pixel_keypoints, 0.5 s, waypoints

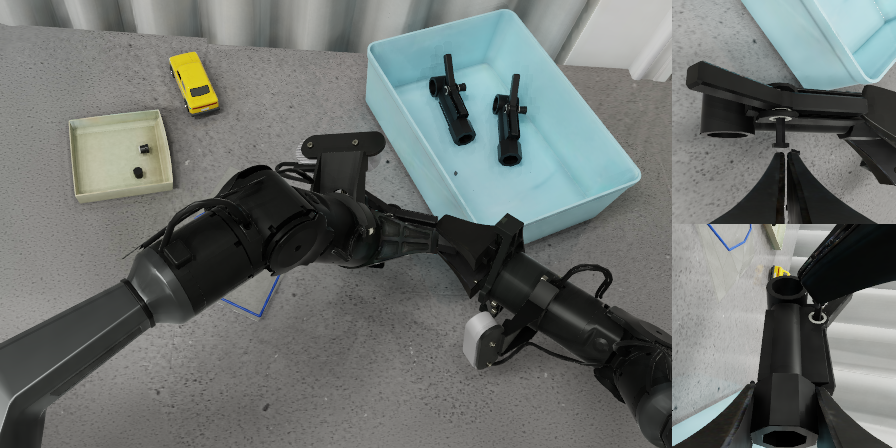R 123 17 687, -71 -52 48, -8 -62 -78, 30. L 46 18 659, 44 12 89, 89 4 -45, 0. Camera 714, 11 -50 -86

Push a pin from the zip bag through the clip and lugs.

R711620500614531483615515517 L493507510554528509536526508
